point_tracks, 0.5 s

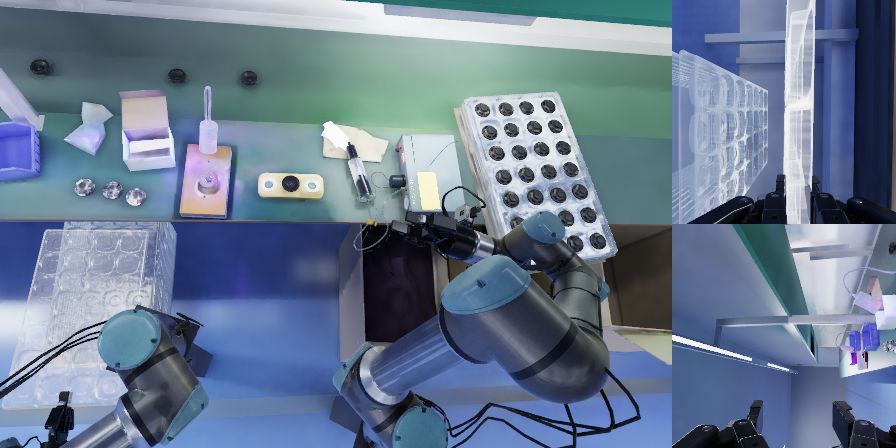R 142 -6 977, -91 -31 -27, -36 29 88, 60. L -761 486 1274, -6 -90 43, 14 -44 -89, 19. Camera 1180, 14 -33 -93
0: (448.5, 238.2, 1.009)
1: (411.1, 215.6, 0.941)
2: (392.9, 226.6, 1.012)
10: (57.0, 443.7, 1.222)
11: (63.2, 395.7, 1.257)
12: (68.6, 397.1, 1.291)

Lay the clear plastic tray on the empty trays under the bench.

0: (448.6, 238.1, 1.009)
1: (411.2, 215.5, 0.941)
2: (393.0, 226.6, 1.012)
10: (59.9, 440.5, 1.233)
11: (67.2, 393.3, 1.275)
12: (69.9, 394.0, 1.293)
